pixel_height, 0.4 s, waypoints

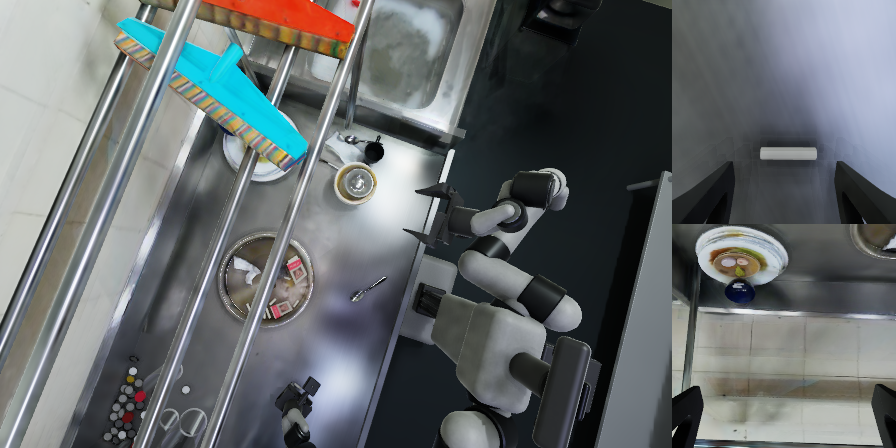R 180 678 86, -75 61 27, -32 3 -95, 89. L -131 1064 -477, -2 99 12, 76 9 -64, 52. Camera 1081, 0 100 8, 100 0 0

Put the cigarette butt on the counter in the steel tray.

L297388000500500499499
